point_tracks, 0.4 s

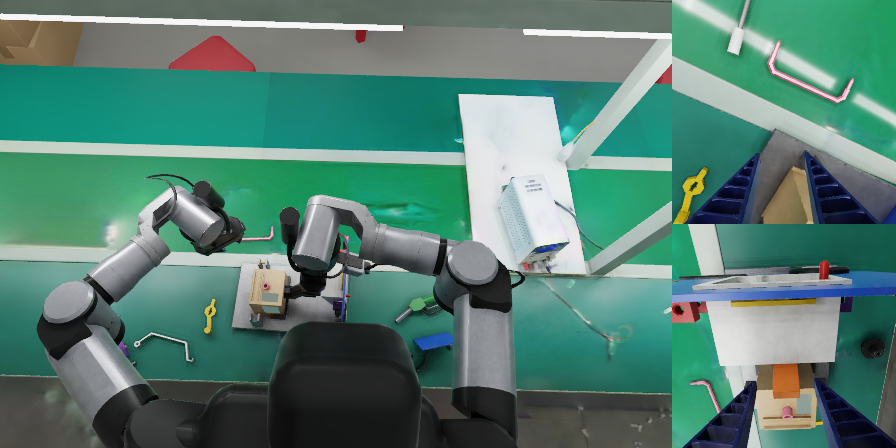R -56 128 1082, -2 41 91, -7 91 -41, 50. L -266 52 1190, 5 21 98, 88 -48 6, 39. Camera 1227, 1 -41 -91
0: (310.2, 262.7, 0.972)
1: (313.1, 265.5, 1.096)
2: (310.4, 294.8, 1.067)
10: (216.3, 235.8, 1.073)
11: (241.1, 239.1, 1.191)
12: (220.2, 250.3, 1.188)

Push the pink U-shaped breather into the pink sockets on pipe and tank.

0: (310.3, 262.6, 0.972)
1: (313.1, 265.2, 1.096)
2: (310.4, 295.0, 1.067)
10: (215.3, 236.3, 1.103)
11: (237.7, 236.6, 1.223)
12: (215.7, 242.0, 1.221)
